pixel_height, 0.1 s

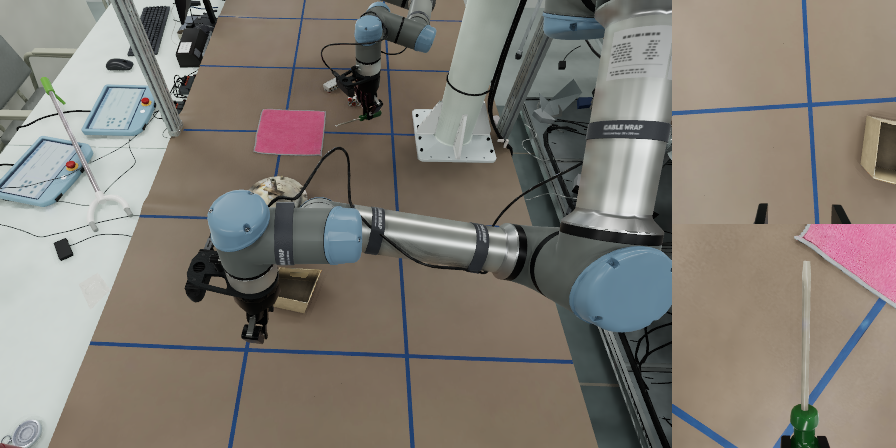R 105 906 1110, 6 100 2, -52 1 85, 23. L -135 710 288, -4 100 -3, 11 4 99, 50. Camera 1002, 0 81 58, 100 0 0

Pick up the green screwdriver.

R362113140486540497477 L265321292500500500499
